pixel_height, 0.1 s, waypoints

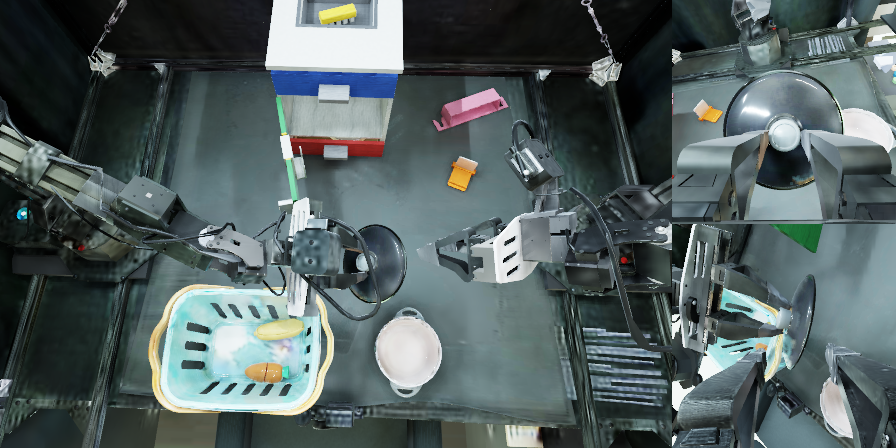R 121 482 141, -73 64 25, 68 62 39, 42. L 31 557 143, 87 49 5, -4 17 -98, 24. Camera 777, -1 94 34, 100 1 0

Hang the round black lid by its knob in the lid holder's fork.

R415226321500502507495 L349249232502499489476
